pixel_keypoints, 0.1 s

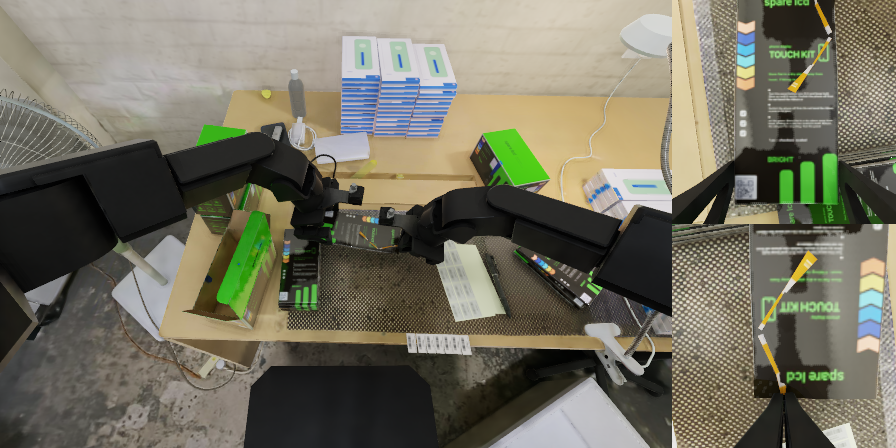R 137 51 622, -38 40 83, 16 -86 49, 0. L -11 1 623, 40 50 77, -16 86 -48, 77. Base. Camera 647, 1 -50 -87

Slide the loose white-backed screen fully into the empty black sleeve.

R605502500565556484566518515 L468450497492526504498477490 B500500500
